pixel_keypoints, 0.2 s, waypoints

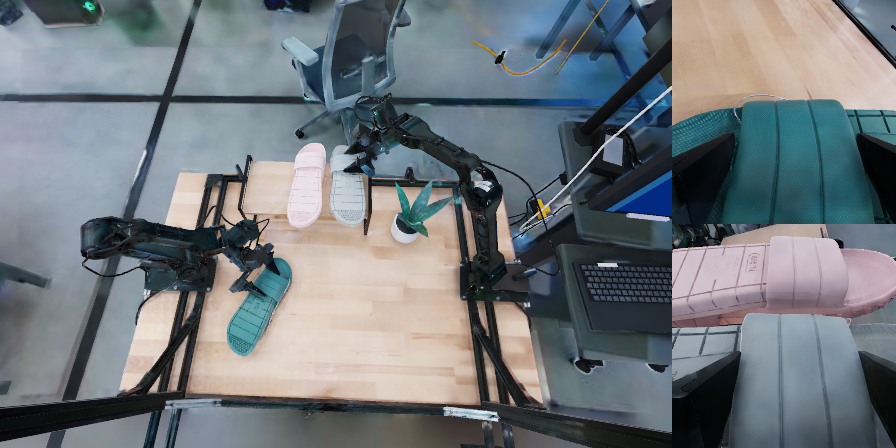R 36 -195 1023, -80 35 48, 4 -78 62, 71. L -208 183 1011, 65 70 30, -42 66 -62, 79. Camera 1054, 0 -42 -91

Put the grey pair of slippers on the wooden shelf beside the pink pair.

R544382498511416511512400486 L406549501424608498443569503
